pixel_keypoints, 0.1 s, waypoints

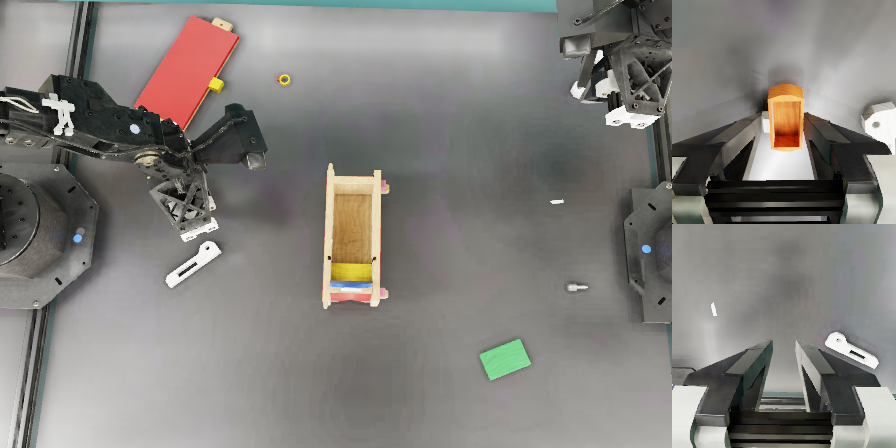R 304 -166 719, -20 24 95, 3 -97 25, 17. L -201 -37 828, 1 25 97, 40 89 -23, 29. Camera 812, -1 -25 -97

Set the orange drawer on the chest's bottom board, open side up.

R818218500749321499747275501 L344404459370461469365441461
